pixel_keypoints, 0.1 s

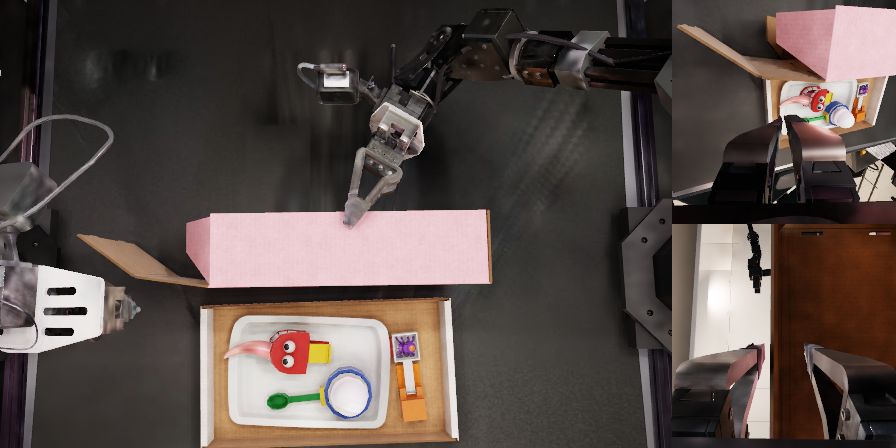R 16 -7 565, -54 84 -10, 0 11 99, 28. L -204 82 498, 34 14 93, 94 -6 -33, 0. Camera 717, 0 -12 -99

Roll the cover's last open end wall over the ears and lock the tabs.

R575365489517499493516505486 L172632500296628500280628500
